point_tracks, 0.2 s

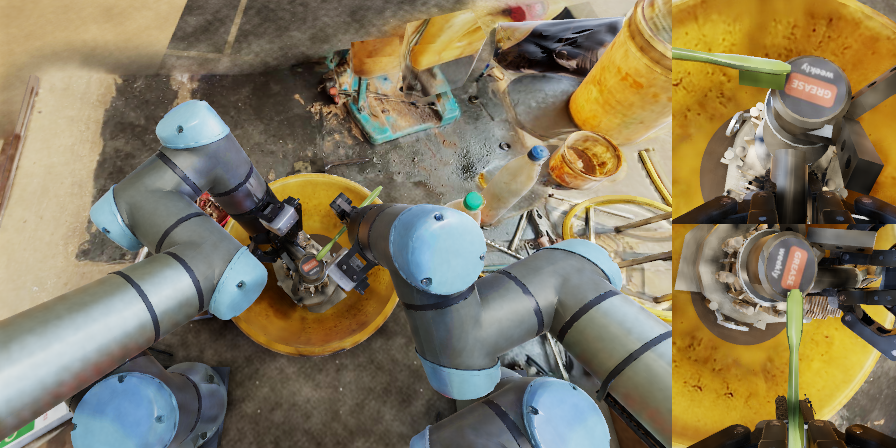R 27 -1 592, -22 -8 97, -70 -68 -22, 10. L -85 54 650, 33 58 75, -58 75 -32, 21. Camera 747, 0 -39 -92
0: (373.8, 230.4, 0.476)
1: (357.4, 229.3, 0.596)
2: (345.5, 217.5, 0.589)
10: (261.6, 215.0, 0.560)
11: (285.3, 260.5, 0.644)
12: (298.7, 243.9, 0.657)

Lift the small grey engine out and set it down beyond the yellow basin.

0: (405.3, 223.1, 0.462)
1: (380.0, 221.1, 0.581)
2: (372.1, 213.1, 0.577)
10: (261.6, 214.9, 0.561)
11: (288.8, 256.1, 0.647)
12: (295.3, 248.1, 0.654)
